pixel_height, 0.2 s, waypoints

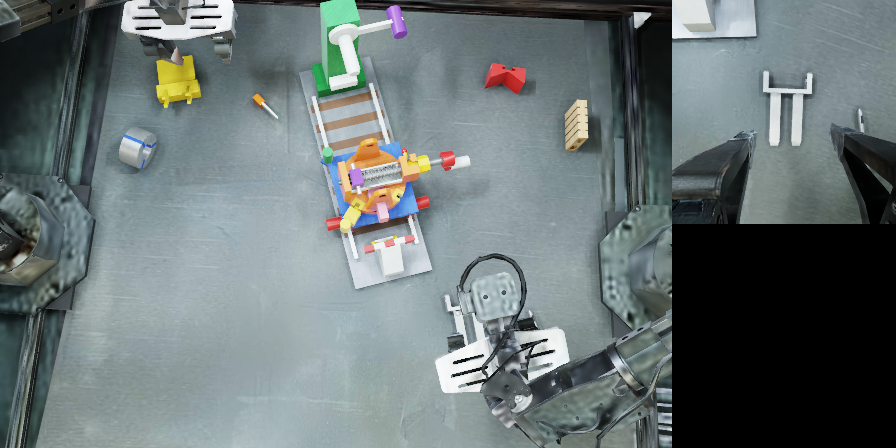R 195 865 73, -2 87 48, 97 -9 22, 55. L -192 877 473, 14 99 3, -99 14 6, 64. Camera 948, 1 97 25, 100 -1 0

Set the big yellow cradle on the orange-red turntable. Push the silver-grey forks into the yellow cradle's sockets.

R482338071506504508499 L185048074496488507501
